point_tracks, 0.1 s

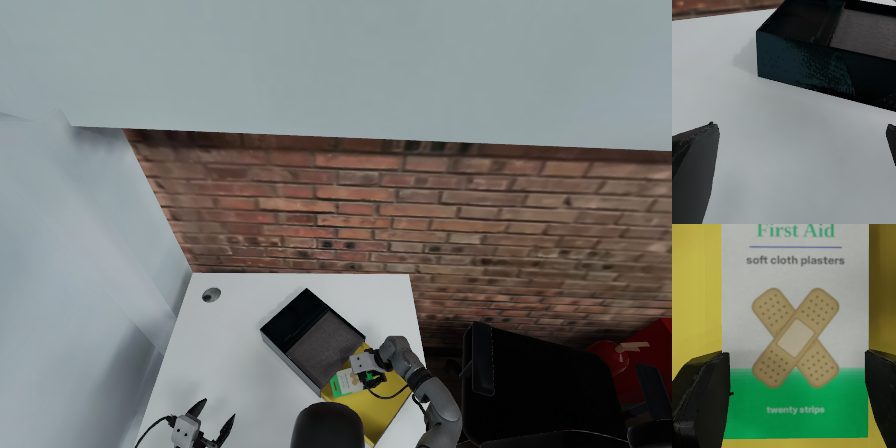R 76 446 985, -48 68 55, -26 -71 66, 58. L -284 448 805, 39 -45 80, 92 27 -30, 80. Camera 1051, 2 -68 -73
0: (384.8, 357.1, 0.918)
1: (366.2, 389.8, 0.959)
2: (358.0, 363.1, 1.010)
10: (179.0, 461.5, 0.708)
11: (234.7, 419.8, 0.790)
12: (200.9, 401.8, 0.820)

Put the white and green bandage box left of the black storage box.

0: (384.8, 357.1, 0.918)
1: (365.9, 388.8, 0.961)
2: (358.3, 364.0, 1.008)
10: (179.0, 461.5, 0.708)
11: (234.7, 419.9, 0.790)
12: (200.9, 401.8, 0.820)
